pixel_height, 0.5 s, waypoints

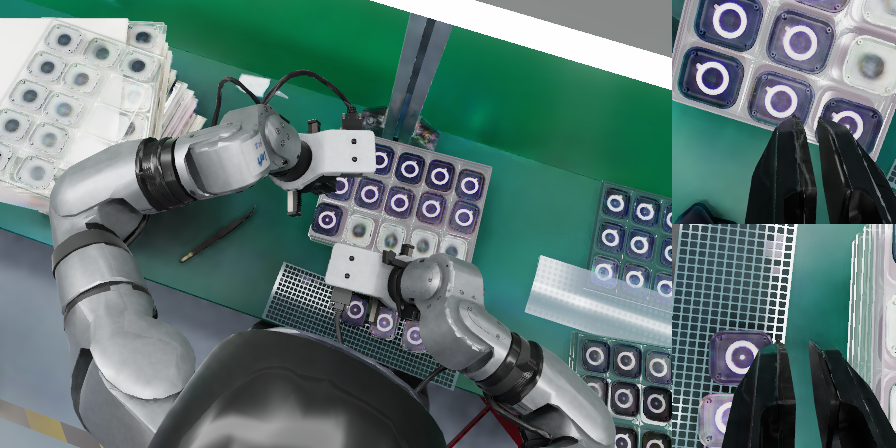R 30 667 72, -46 88 12, 24 -1 97, 11. L -6 621 190, 42 91 2, 3 0 -100, 8. Camera 720, 0 98 22, 100 0 0

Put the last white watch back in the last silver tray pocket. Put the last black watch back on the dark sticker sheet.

R351228078500503499499 L189088185495438513499
